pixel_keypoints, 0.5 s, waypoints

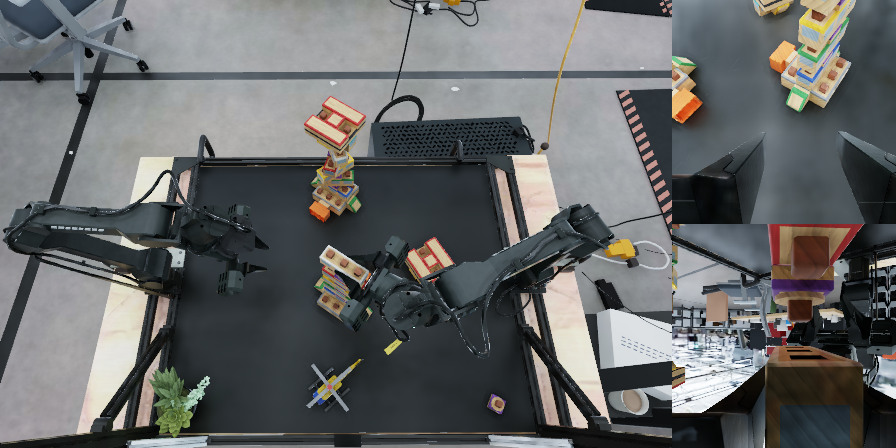R 17 83 774, -77 -35 53, -57 75 -33, 31. L -161 75 867, 70 30 65, 0 91 -42, 45. Camera 1010, 0 -41 -91

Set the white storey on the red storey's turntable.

R560607516511561508505573522 L378529500426574498428528502
